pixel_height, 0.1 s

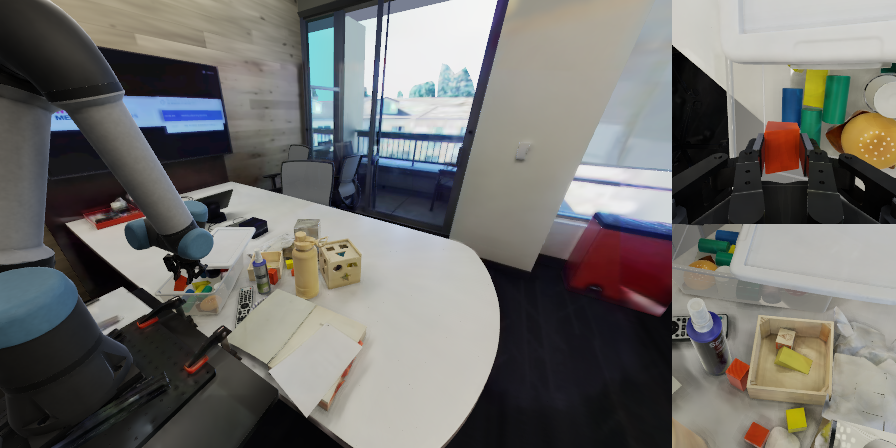R -535 521 646, -40 92 5, 92 40 4, 29. Camera 646, 0 43 90, 100 0 0

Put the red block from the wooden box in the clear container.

R187290078500498500471
